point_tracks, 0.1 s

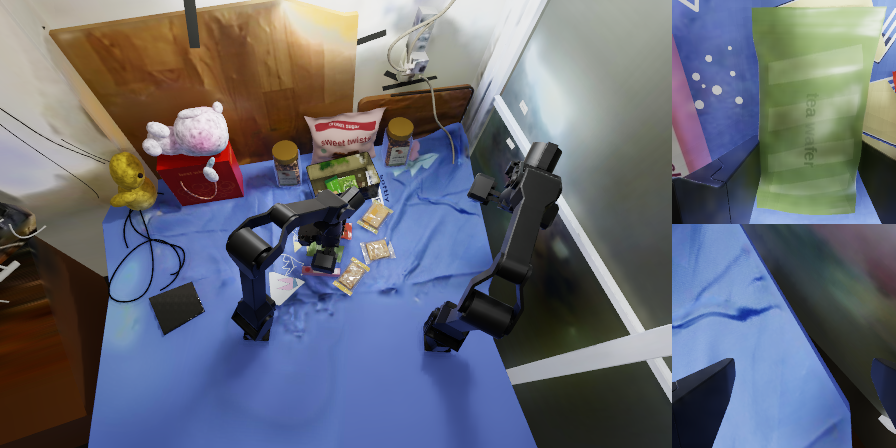R 416 -46 886, 22 8 97, 87 43 -23, 69. L -18 78 1036, -3 49 87, 22 -85 49, 45. Camera 963, 0 -48 -88
0: (517.1, 198.3, 0.769)
1: (486.5, 198.0, 0.896)
2: (521.9, 213.0, 0.875)
10: (330.8, 231.2, 0.932)
11: (332.5, 241.1, 1.052)
12: (327.3, 261.0, 1.020)

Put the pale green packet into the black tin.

0: (517.1, 198.2, 0.769)
1: (486.6, 197.9, 0.896)
2: (521.8, 213.0, 0.875)
10: (330.9, 229.8, 0.922)
11: (332.6, 239.8, 1.043)
12: (327.2, 259.3, 1.012)
